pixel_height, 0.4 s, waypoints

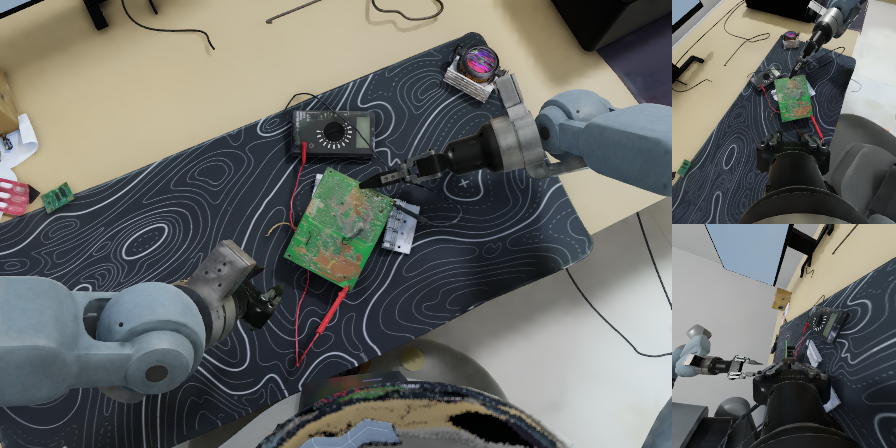R 40 945 263, -95 23 -22, 16 94 29, 2. L -86 901 123, 27 91 30, 75 0 -67, 33. Camera 1028, 0 98 21, 100 0 0

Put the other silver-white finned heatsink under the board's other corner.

R372189081499500500498 L263282130500502500501
